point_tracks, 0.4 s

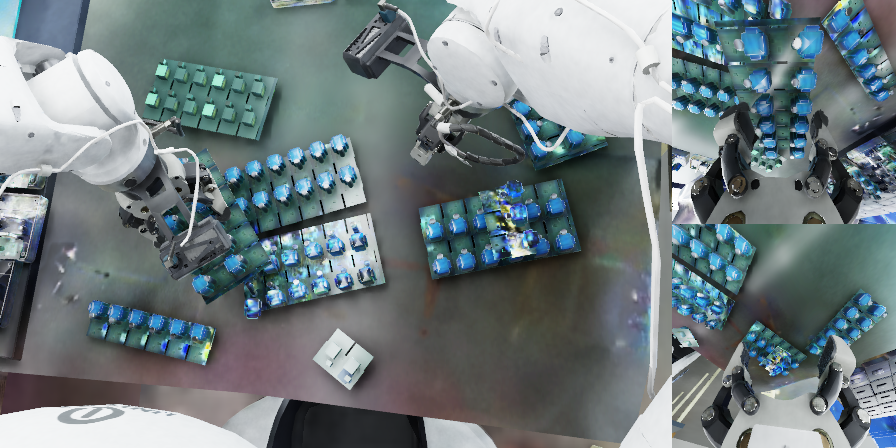R 127 -114 758, -3 14 99, 64 -76 13, 101. L -177 -4 819, 27 41 87, -85 53 1, 75. Camera 843, -17 -26 -95
0: (471.8, 87.0, 0.639)
1: (414.3, 163.8, 0.750)
2: (480.6, 84.3, 0.765)
10: (140.1, 174.3, 0.715)
11: (158.6, 241.3, 0.820)
12: (224.1, 200.5, 0.819)

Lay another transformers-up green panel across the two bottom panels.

0: (507.1, 59.0, 0.637)
1: (439.7, 128.9, 0.753)
2: (521.8, 62.4, 0.760)
10: (175.5, 171.3, 0.707)
11: (198.9, 227.9, 0.814)
12: (239.5, 211.8, 0.810)
